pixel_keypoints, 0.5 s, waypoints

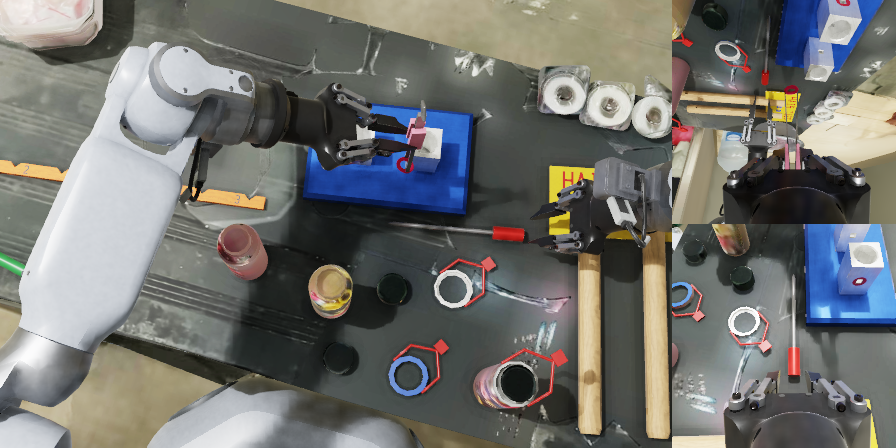R 268 8 1097, -43 16 89, 10 -97 23, 32. L 82 -96 937, 84 9 53, -7 -96 26, 17. Camera 1134, 0 -22 -98

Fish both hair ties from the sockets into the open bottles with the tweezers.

R762486500698540500699479500 L455410453548409455551435460
